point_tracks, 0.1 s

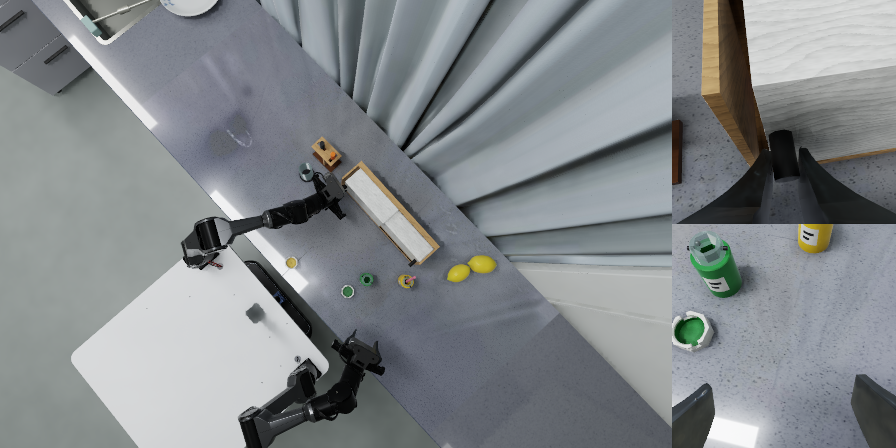R 89 358 1128, 33 -51 80, 87 49 -5, 69. L 20 -116 1250, 62 -36 70, 56 82 -8, 13. Camera 1299, 0 -10 -100
0: (353.4, 371.3, 1.033)
1: (352.0, 332.0, 1.131)
2: (377.2, 346.4, 1.126)
10: (319.1, 201.2, 1.166)
11: (344.6, 194.1, 1.248)
12: (339.1, 186.3, 1.251)

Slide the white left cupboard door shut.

0: (353.4, 371.2, 1.033)
1: (352.0, 331.9, 1.131)
2: (377.4, 346.5, 1.126)
10: (317.3, 199.2, 1.162)
11: (342.5, 190.9, 1.244)
12: (339.3, 186.1, 1.245)
